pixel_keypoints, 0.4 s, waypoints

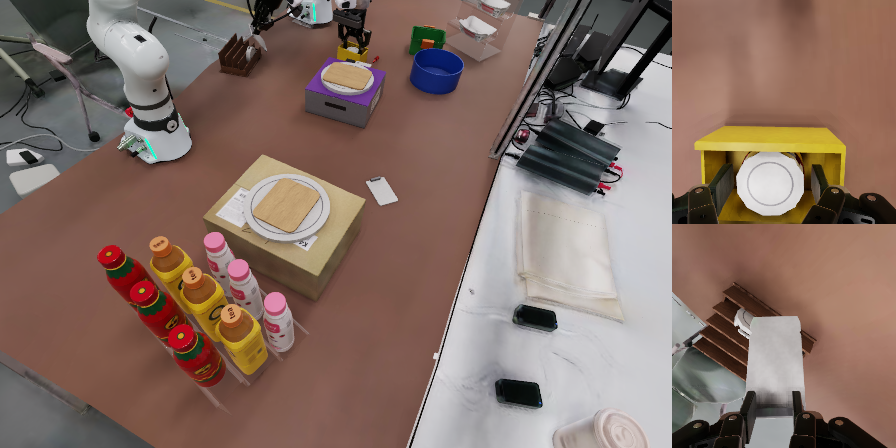R -292 -715 1315, -54 37 75, 29 92 -25, 33. L 69 -733 1533, -8 63 77, -86 -44 27, 65. Camera 841, 6 -59 -80

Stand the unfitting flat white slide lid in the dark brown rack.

R440167520421199506420204509 L520198500507237501526249499
